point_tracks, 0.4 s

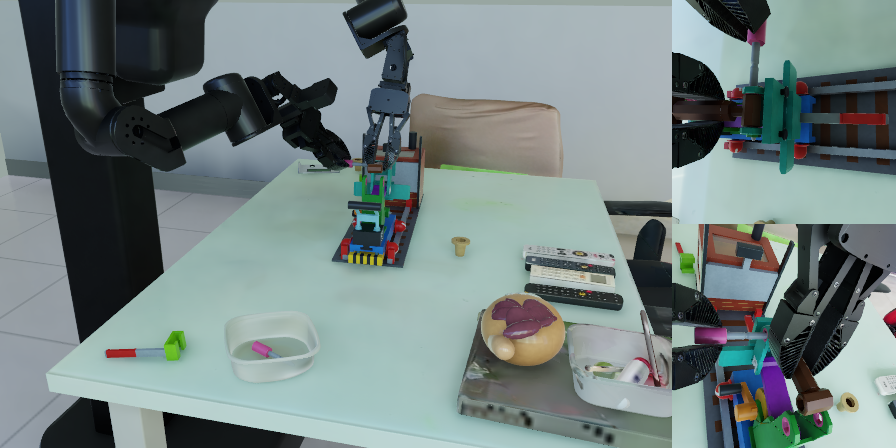R 15 -138 1383, 65 51 57, -20 83 -52, 16. L 90 -125 1327, -17 98 5, 96 18 -19, 20. Camera 556, 0 -93 -37
0: (305.9, 128.4, 1.314)
1: (344.3, 154.6, 1.392)
2: (341.2, 167.3, 1.374)
10: (389.0, 107.9, 1.321)
11: (388.0, 166.0, 1.324)
12: (369.6, 163.0, 1.331)

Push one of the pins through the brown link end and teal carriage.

0: (310.6, 128.5, 1.313)
1: (348.2, 157.4, 1.386)
2: (346.5, 164.5, 1.376)
10: (389.1, 107.9, 1.321)
11: (383.5, 165.3, 1.325)
12: (374.2, 163.7, 1.329)
